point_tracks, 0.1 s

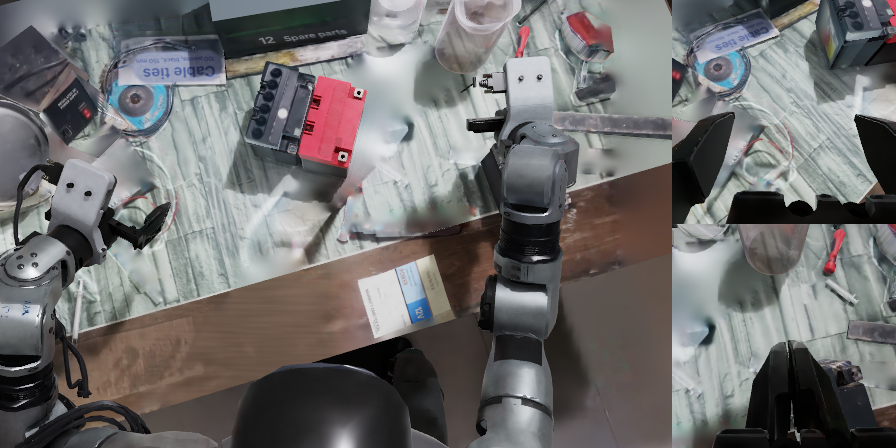R 213 -137 774, -3 -43 90, 100 -4 1, 0. L -242 -36 719, 34 -54 77, 90 44 -9, 82. Camera 861, 0 -17 -99
0: (532.1, 146.8, 0.666)
1: (494.1, 117.6, 0.774)
2: (509.6, 117.0, 0.774)
10: (63.8, 251.5, 0.627)
11: (170.0, 212.0, 0.715)
12: (95.9, 175.1, 0.723)

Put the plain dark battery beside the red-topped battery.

0: (543.6, 154.8, 0.667)
1: (483.6, 126.1, 0.773)
2: (529.5, 122.4, 0.776)
10: (63.9, 251.4, 0.626)
11: (170.0, 211.8, 0.715)
12: (96.1, 175.1, 0.723)
